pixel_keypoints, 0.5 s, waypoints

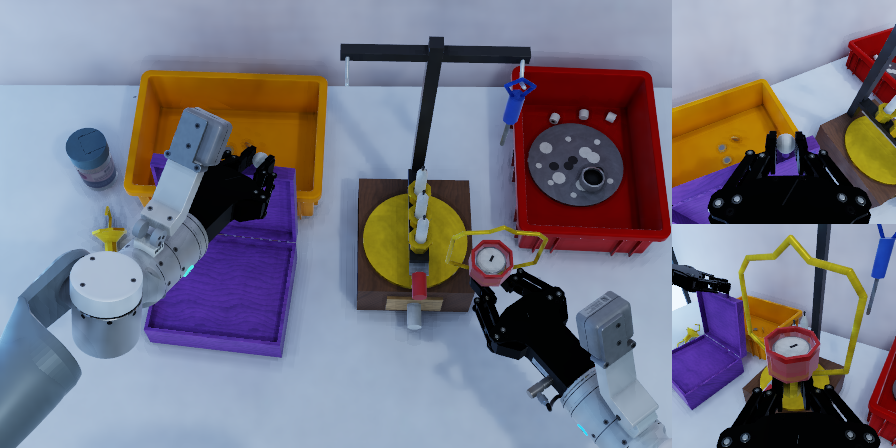R 154 55 933, -57 -68 47, 82 -51 26, 17. L -84 -66 987, 44 -53 72, 87 44 -21, 17. Camera 1056, 0 -44 -90

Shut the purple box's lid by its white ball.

R731712500643589502658572497 L349580475421490479406478475
